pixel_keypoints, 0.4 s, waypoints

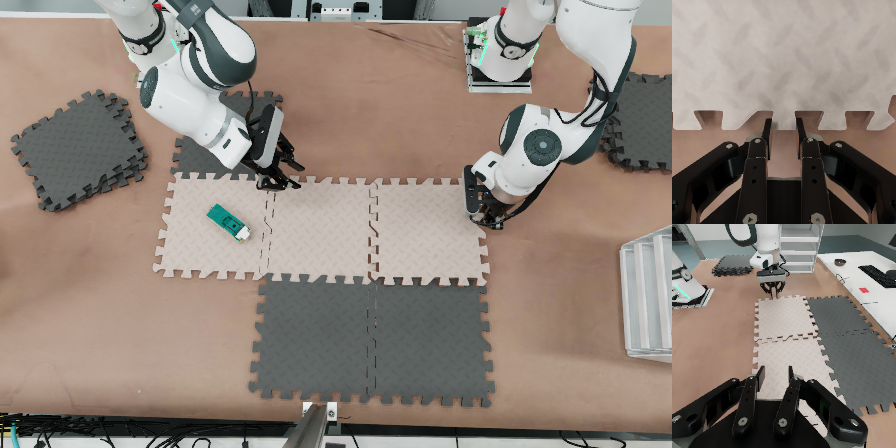R -89 -107 913, 64 35 68, -18 93 -32, 42. L 395 -22 1072, 4 35 94, 2 -94 35, 25. Camera 1041, -1 -32 -95

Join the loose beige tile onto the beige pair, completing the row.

R420392500464410501458450499 L662464505646475507648506503
